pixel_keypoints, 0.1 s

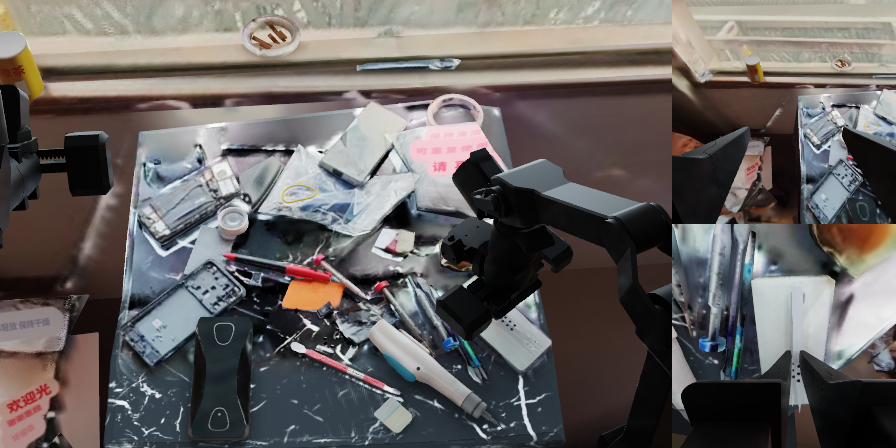R 211 114 1115, 2 61 79, 77 -51 37, 5. L -325 -75 923, -7 -28 96, 100 -6 6, 86. Camera 1000, 0 -58 -82

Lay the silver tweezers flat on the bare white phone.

R674551500648646496674616503 L167434500252393500150400500
